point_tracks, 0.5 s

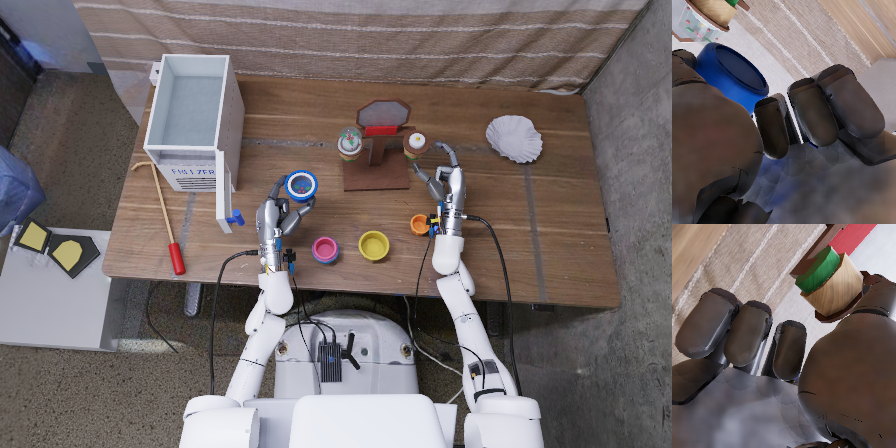R 240 -176 1183, -70 -67 26, -72 64 -27, 77, tips -60 -121 234, -61 -210 235, -22 -142 136, 2 -144 130, 17 -149 127. L -84 -84 1122, 73 -55 40, -67 -69 27, 64, tips -79 133 216, -81 211 217, -40 149 120, -16 154 117, 1 158 112. Camera 1221, 1 -38 -93
0: (460.5, 187.1, 1.152)
1: (437.8, 147.2, 1.196)
2: (413.8, 169.1, 1.171)
3: (-0.060, -0.121, 0.234)
4: (-0.061, -0.210, 0.235)
5: (-0.022, -0.142, 0.136)
6: (0.002, -0.144, 0.130)
7: (0.017, -0.149, 0.127)
10: (265.4, 216.8, 1.074)
11: (292.3, 180.1, 1.134)
12: (313.9, 202.2, 1.111)
13: (-0.079, 0.133, 0.216)
14: (-0.081, 0.211, 0.217)
15: (-0.040, 0.149, 0.120)
16: (-0.016, 0.154, 0.117)
17: (0.001, 0.158, 0.112)

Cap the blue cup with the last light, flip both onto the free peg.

0: (452.0, 181.5, 1.159)
1: (430.1, 141.8, 1.204)
2: (405.4, 164.0, 1.177)
10: (265.4, 216.8, 1.074)
11: (294.5, 182.3, 1.131)
12: (311.7, 200.0, 1.113)
14: (-0.082, 0.212, 0.216)
